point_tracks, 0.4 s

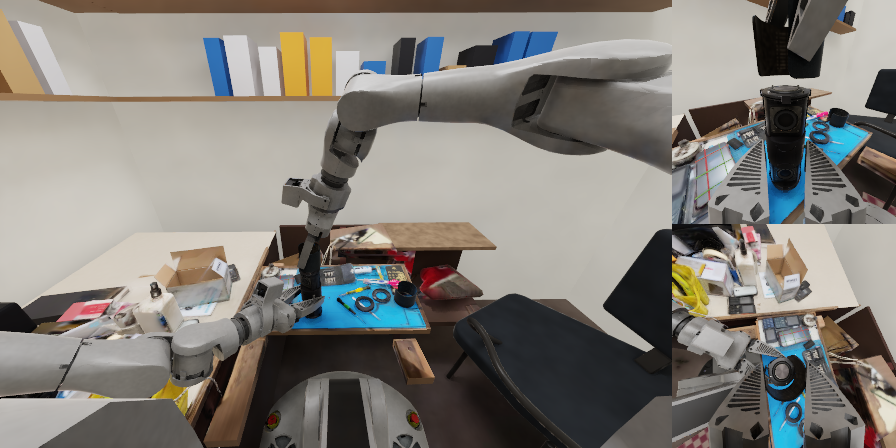R -81 79 626, -31 72 63, 18 -60 78, 73. L -76 213 695, 53 -5 84, 82 26 -51, 71. Base. Camera 607, 0 -89 -46
0: (317.6, 221.3, 0.551)
1: (301.2, 265.9, 0.590)
2: (310.8, 241.8, 0.662)
10: (281.6, 308.8, 0.594)
11: (322.6, 301.0, 0.672)
12: (299.6, 288.5, 0.718)
base: (0.000, 0.000, 0.000)

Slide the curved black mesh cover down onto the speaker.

0: (317.2, 221.1, 0.550)
1: (302.4, 261.7, 0.600)
2: (309.1, 244.8, 0.651)
10: (281.6, 310.2, 0.593)
11: (319.2, 300.5, 0.678)
12: (302.6, 291.5, 0.711)
